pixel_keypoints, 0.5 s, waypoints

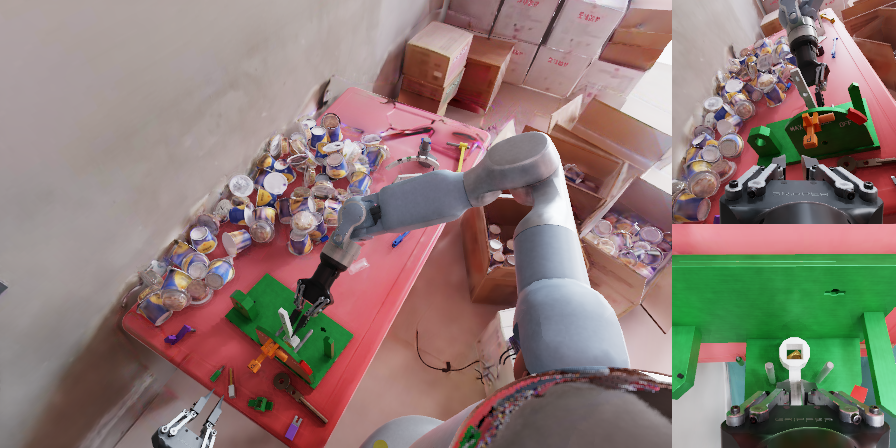R -100 241 851, -52 86 -5, 81 47 -36, 12. L -209 300 661, 22 -36 91, 78 63 6, 19. Camera 906, 0 -60 -80

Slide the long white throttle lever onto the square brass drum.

R480598490449664485456672490 L339850500390768500371746500
